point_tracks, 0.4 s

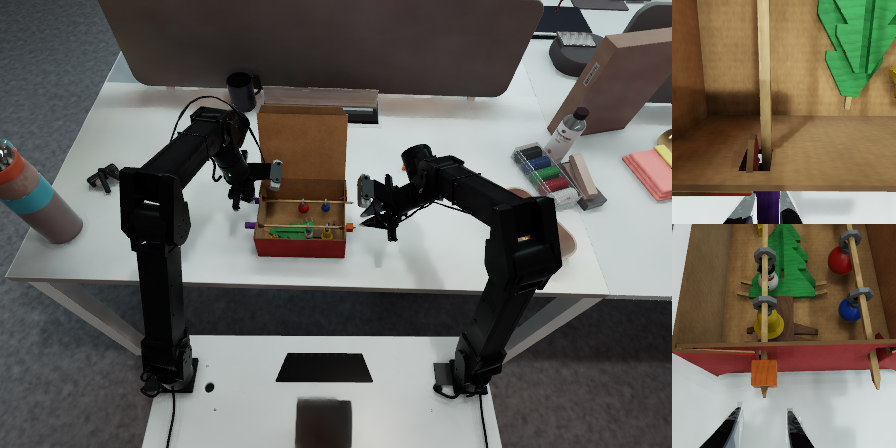R 66 -10 930, -72 36 59, 3 -84 54, 22. L -209 -63 984, 17 54 83, -1 84 -54, 11. Camera 871, 3 -54 -84
0: (407.1, 199.1, 0.859)
1: (364.7, 227.3, 0.919)
2: (364.4, 212.1, 0.942)
10: (232.7, 166.4, 0.885)
11: (250.4, 203.4, 0.976)
12: (252.0, 193.3, 0.993)

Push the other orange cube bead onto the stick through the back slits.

0: (407.1, 199.0, 0.859)
1: (364.6, 227.2, 0.919)
2: (364.4, 212.1, 0.941)
10: (232.5, 165.9, 0.883)
11: (250.8, 200.9, 0.978)
12: (251.8, 194.4, 0.988)
